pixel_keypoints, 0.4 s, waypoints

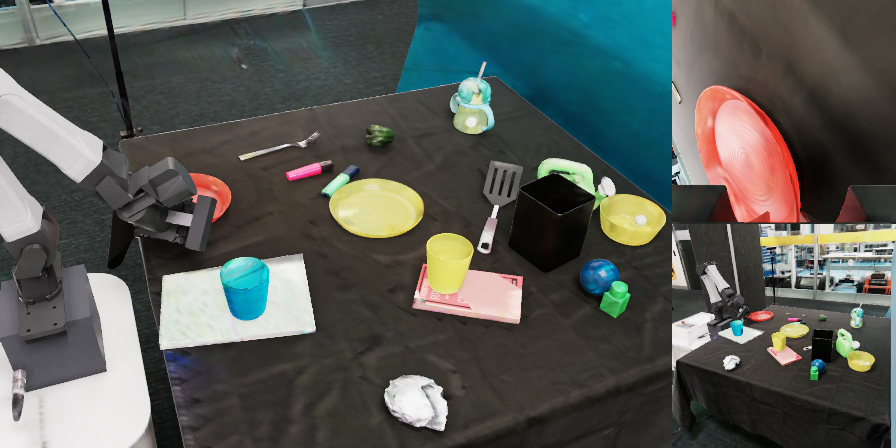R -325 -5 1270, 20 18 96, -22 97 -13, 23. Camera 805, 0 -79 -61

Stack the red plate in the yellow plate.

R294480505328484504321521503
